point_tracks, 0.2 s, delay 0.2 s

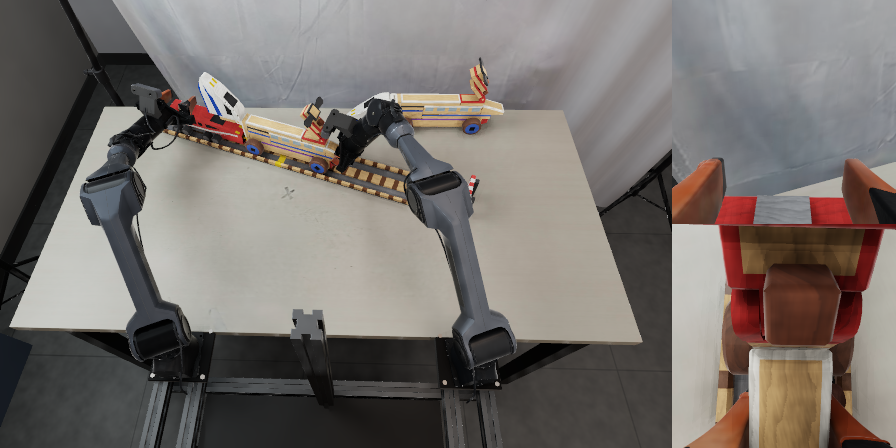R 7 -179 1084, -45 28 85, 35 -82 46, 31. L -421 -341 1110, 34 -71 61, 94 30 -17, 66. Camera 903, -2 -50 -86
0: (361.3, 135.1, 0.982)
1: (335.2, 163.6, 1.072)
2: (341.9, 149.2, 1.095)
10: (153.4, 122.8, 1.037)
11: (194.7, 102.0, 1.103)
12: (166.9, 94.1, 1.118)

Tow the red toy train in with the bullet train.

0: (372.9, 138.7, 0.976)
1: (346.8, 165.3, 1.069)
2: (351.5, 154.7, 1.087)
10: (153.4, 122.7, 1.036)
11: (194.9, 101.9, 1.102)
12: (166.7, 93.9, 1.118)
